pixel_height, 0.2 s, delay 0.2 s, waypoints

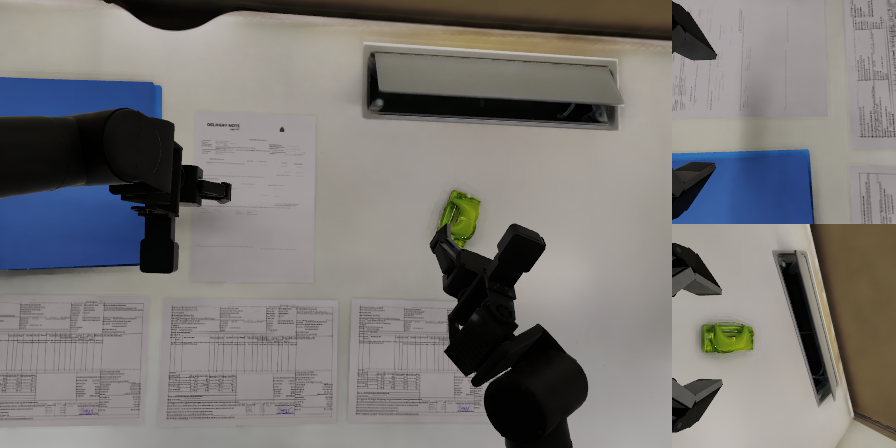R 318 819 52, 24 74 62, 93 0 -37, 90. L -129 895 126, 11 99 -1, -99 11 3, 104. Camera 950, 12 99 9, 99 -12 0

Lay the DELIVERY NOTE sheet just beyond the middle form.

R472240130499500500499 L176186117501500509502
